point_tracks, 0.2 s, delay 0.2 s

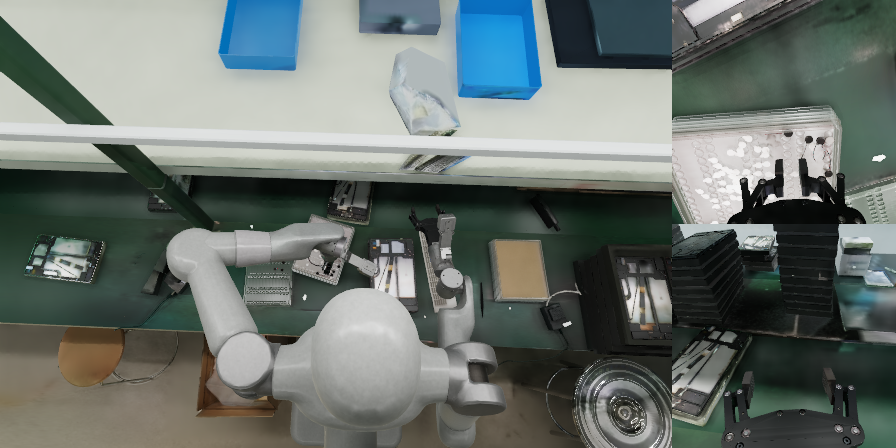R 284 -41 1149, -11 -82 57, 99 -12 2, 71. L -17 129 1225, 1 30 95, -35 89 -28, 16. Camera 1282, -1 -30 -95
0: (435.9, 243.1, 1.081)
1: (411.7, 212.7, 1.148)
2: (439.9, 209.3, 1.150)
10: (330.1, 254.3, 1.110)
11: (329.1, 267.1, 1.220)
12: (332.8, 257.3, 1.230)

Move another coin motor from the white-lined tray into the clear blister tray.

10: (334.0, 254.7, 1.112)
11: (332.8, 267.6, 1.221)
12: (336.1, 257.7, 1.231)
